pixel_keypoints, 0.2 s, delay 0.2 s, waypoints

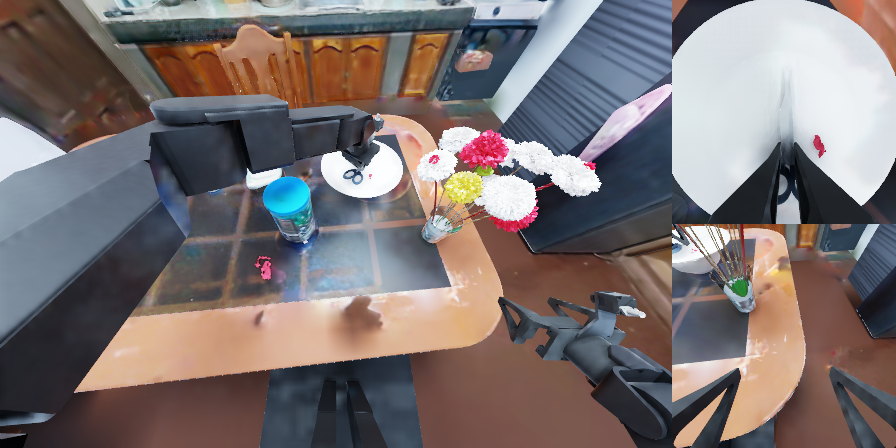R 390 160 379, 1 -37 93, 100 1 -1, 99. L 80 -185 600, 20 30 93, 77 55 -33, 15. Base. Camera 509, 0 -50 -87

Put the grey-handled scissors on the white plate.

R771714501662617501722618500 L522377508526417512522413503 B500500501
